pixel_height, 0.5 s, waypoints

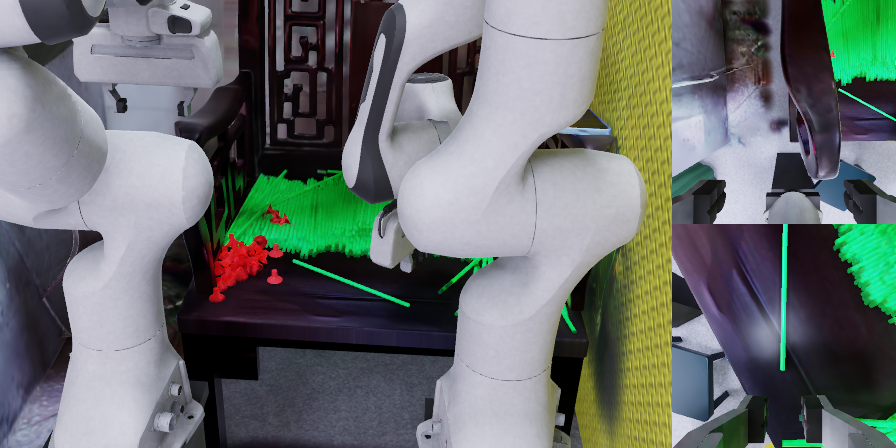R 116 677 1078, 0 100 0, 56 0 83, 22. L -257 447 1111, -1 100 -3, 99 1 -12, 78. Camera 766, 0 50 87, 100 0 0

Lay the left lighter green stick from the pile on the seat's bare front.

R414257092501500500501 L152106320499500500500
